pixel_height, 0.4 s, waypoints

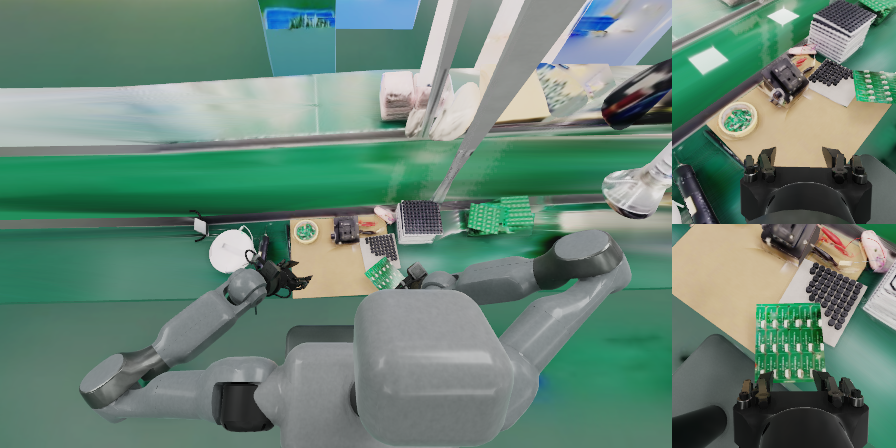R 210 1286 326, -22 94 26, 77 1 64, 54. L -99 1215 362, 45 78 44, 72 -3 -70, 65. Camera 1358, 0 92 40, 100 0 0

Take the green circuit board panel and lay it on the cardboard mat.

R370278077500457499489 L319265116492541514499
